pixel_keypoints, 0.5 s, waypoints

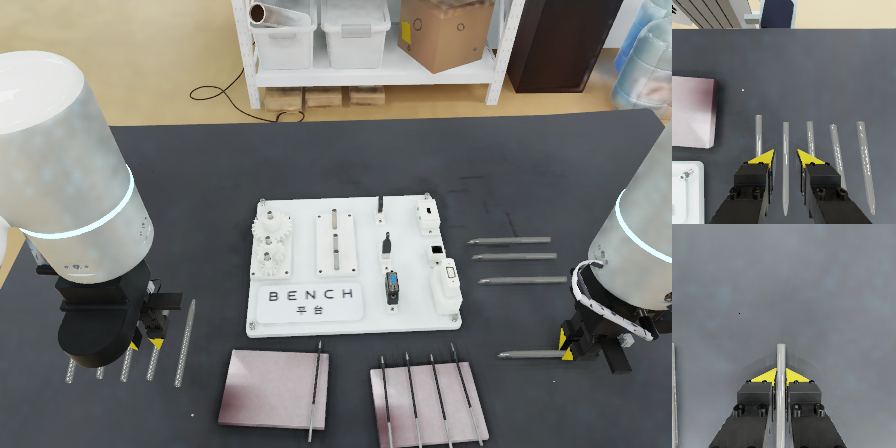R 306 165 618, 1 66 75, 2 75 -66, 8. L -242 145 605, 1 66 75, -100 2 0, 23. Camera 592, -1 -66 -75

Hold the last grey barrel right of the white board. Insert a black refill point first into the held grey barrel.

R773611489729664498740709482 L278590500294669500331668499
